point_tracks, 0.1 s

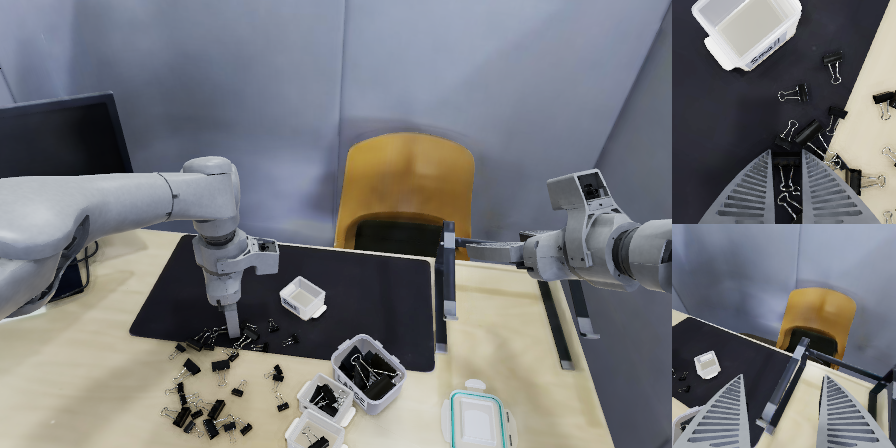R 256 32 757, -28 0 96, 94 -19 27, 88. L -202 198 955, -4 75 66, 24 65 -73, 31. Camera 800, 3 -76 -65
0: (554.4, 247.4, 0.642)
1: (469.9, 251.4, 0.743)
2: (528.6, 237.2, 0.772)
10: (227.3, 283.2, 0.876)
11: (234.7, 334.7, 0.936)
12: (232.5, 314.2, 0.973)

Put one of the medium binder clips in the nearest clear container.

0: (554.3, 247.5, 0.642)
1: (469.2, 251.7, 0.742)
2: (529.0, 237.2, 0.772)
10: (226.5, 275.6, 0.865)
11: (233.9, 326.3, 0.929)
12: (232.1, 309.2, 0.959)
